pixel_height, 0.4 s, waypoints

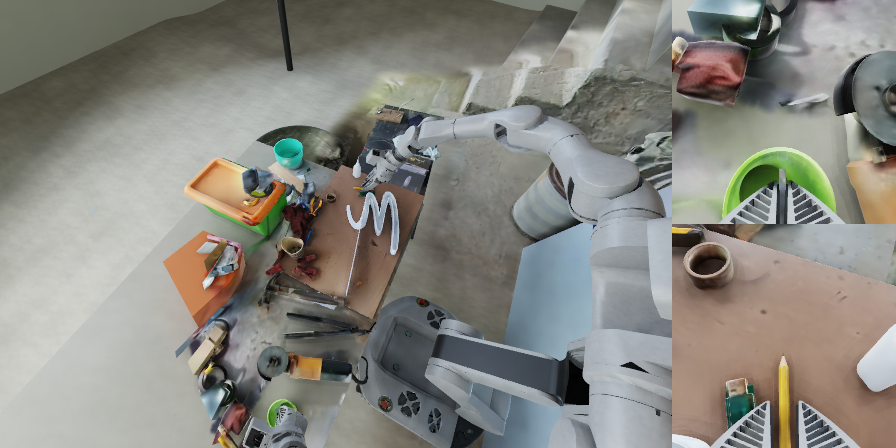R 130 991 804, -48 88 5, 11 0 99, 17. L -148 925 -43, -25 93 28, 36 -18 91, 4. Camera 1007, 0 85 52, 100 0 0

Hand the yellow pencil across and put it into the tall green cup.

R365186016499499499501 L282414082501500500496
